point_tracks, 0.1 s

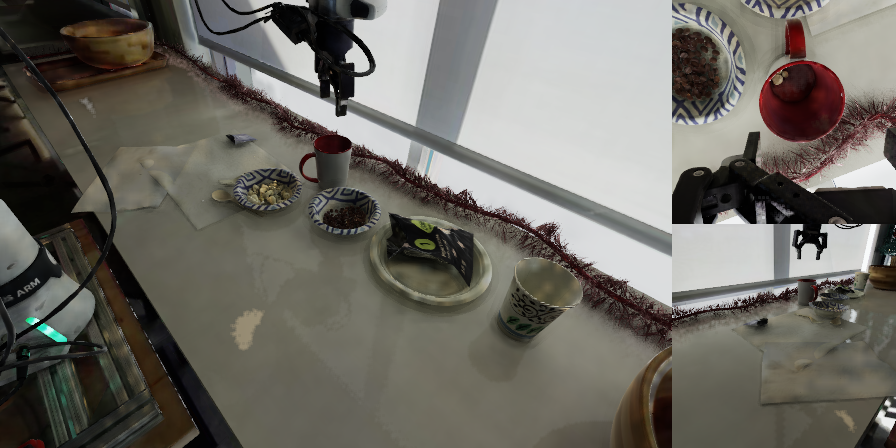R -7 -246 699, -1 73 69, -37 -64 67, 88. Camera 480, 2 -74 -67
0: (333.3, 43.6, 0.616)
1: (342.7, 117.6, 0.662)
2: (324.0, 96.6, 0.735)

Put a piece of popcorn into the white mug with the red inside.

0: (335.1, 44.2, 0.617)
1: (343.8, 118.2, 0.660)
2: (325.0, 98.0, 0.734)
